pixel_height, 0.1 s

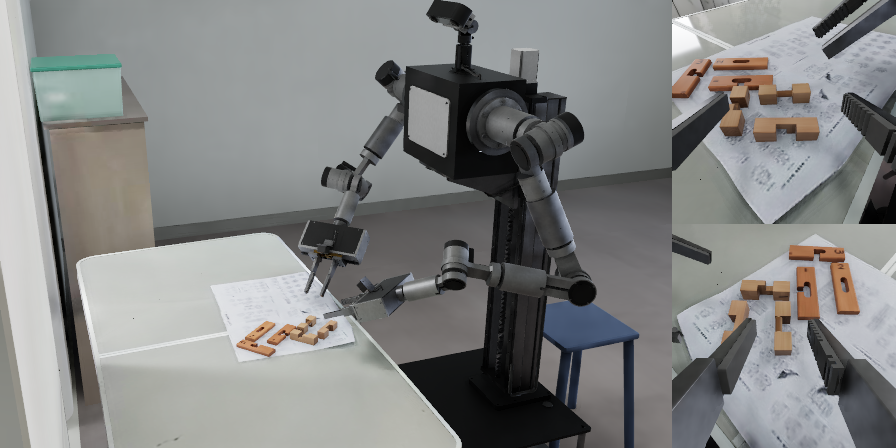R -50 778 1669, -33 66 -68, -90 0 44, 35. L 4 788 1589, -80 42 44, 48 1 88, 76. Camera 864, 0 34 94, 100 0 0

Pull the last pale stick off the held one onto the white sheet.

done
